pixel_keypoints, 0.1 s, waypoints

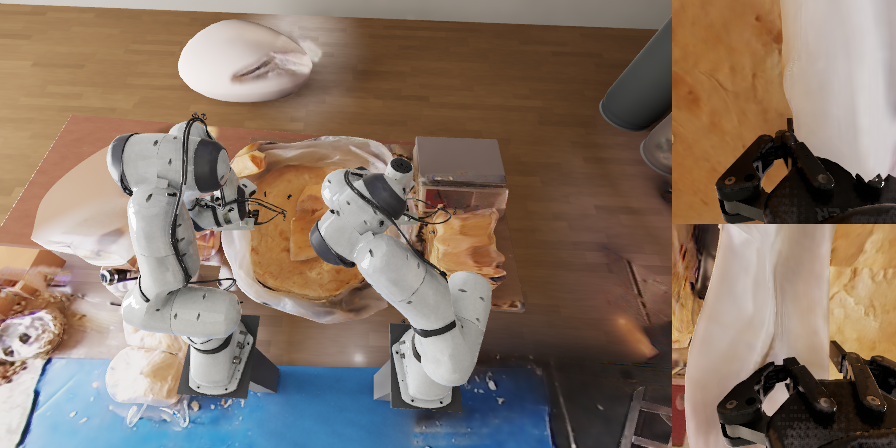R 193 -12 1370, -1 48 88, -100 3 -3, 45. L -345 5 1351, -1 47 88, -100 3 -3, 45. Camera 1245, 1 -48 -88

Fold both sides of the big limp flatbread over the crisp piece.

R555471499553495498548496500 L402478499407501500412501499
